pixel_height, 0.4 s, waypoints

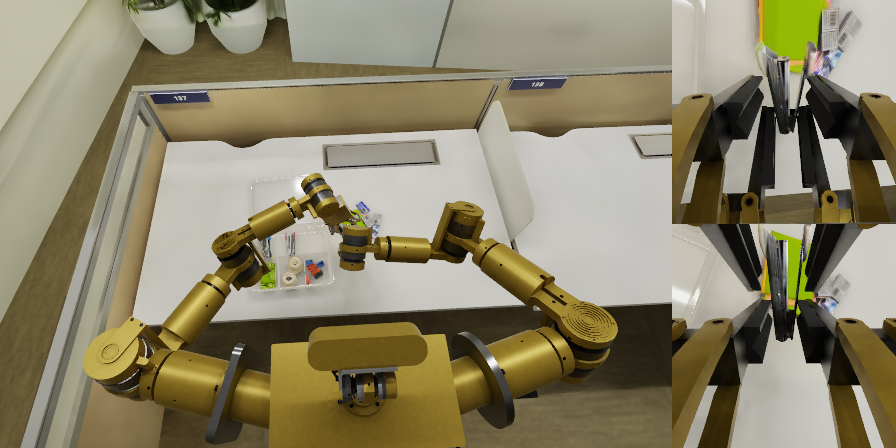R 57 1157 551, 6 82 57, 89 -31 35, 22. L 42 1155 581, 29 95 11, 89 -31 33, 39. Camera 1266, 0 89 47, 100 1 0

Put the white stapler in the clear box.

R354239109499499500478 L350230112499500500461
